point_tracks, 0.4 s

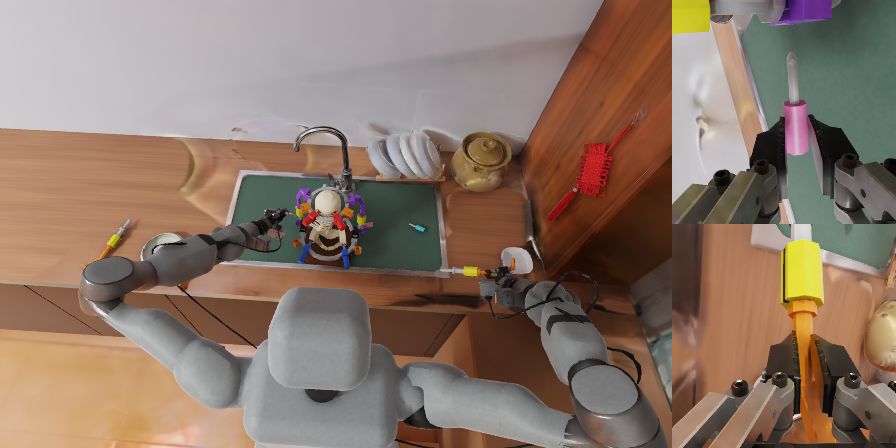R 451 146 1176, -5 -15 99, -12 -98 -15, 12. L -186 -42 1413, 42 -36 84, -25 84 48, 14. Camera 1227, 0 -55 -84
0: (506.9, 285.1, 1.057)
1: (487.8, 278.2, 1.178)
2: (487.1, 267.8, 1.173)
10: (265.2, 224.2, 1.313)
11: (283.3, 216.3, 1.421)
12: (285.1, 208.1, 1.405)

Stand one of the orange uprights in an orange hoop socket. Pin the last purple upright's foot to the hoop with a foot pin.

0: (480.2, 265.8, 1.059)
1: (459.8, 258.4, 1.177)
2: (456.7, 253.1, 1.173)
10: (266.9, 224.6, 1.311)
11: (285.5, 215.0, 1.416)
12: (286.5, 210.2, 1.406)
